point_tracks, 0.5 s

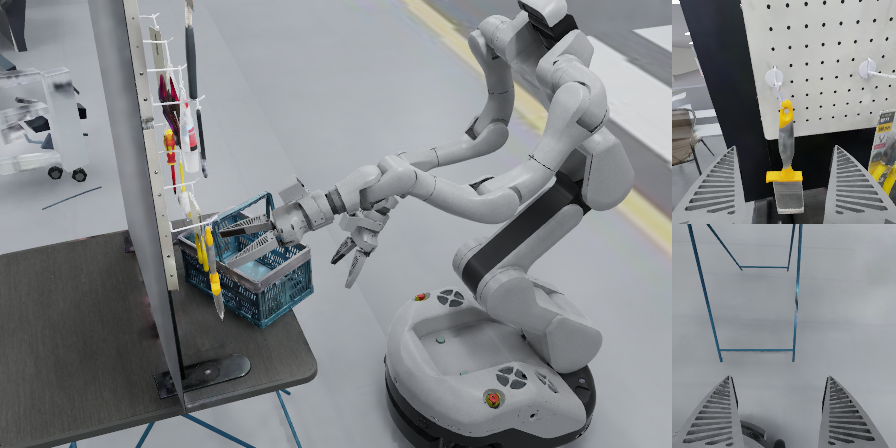R 16 153 2407, -47 81 34, -33 -52 79, 119. L -234 53 1680, -92 40 -4, -25 -49 84, 118. Base. Camera 1315, 0 -83 -56
0: (359.8, 242.0, 2.367)
1: (349.0, 286.2, 2.353)
2: (333.8, 260.7, 2.462)
10: (279.1, 226.1, 1.685)
11: (224.3, 232.4, 1.738)
12: (232.7, 265.2, 1.622)
base: (0.000, 0.000, 0.000)

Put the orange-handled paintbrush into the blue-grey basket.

0: (359.9, 242.1, 2.367)
1: (349.0, 286.2, 2.353)
2: (333.9, 260.7, 2.462)
10: (277.1, 226.2, 1.682)
11: (223.3, 235.0, 1.727)
12: (229.3, 261.9, 1.631)
